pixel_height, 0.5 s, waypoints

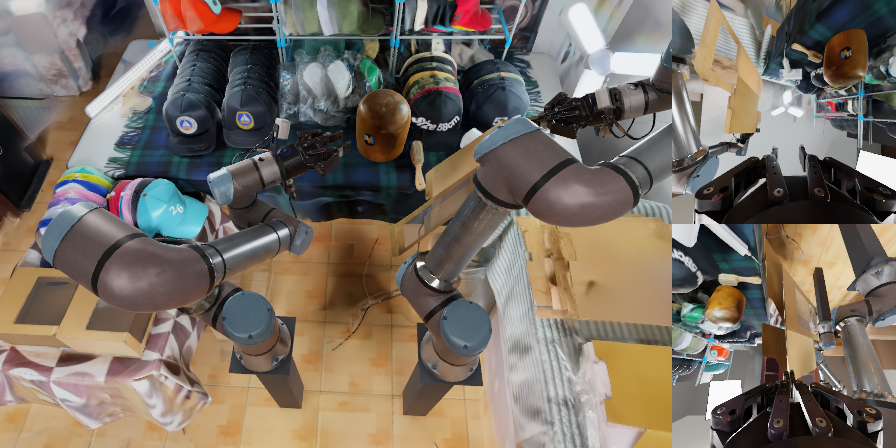R 443 749 743, -94 33 2, -2 1 -100, 3. L -2 773 718, 88 3 47, -47 4 88, 36. Camera 1198, -2 85 53, 100 2 0

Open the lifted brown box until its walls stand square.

R507123419500478499497 L364144416506521489499
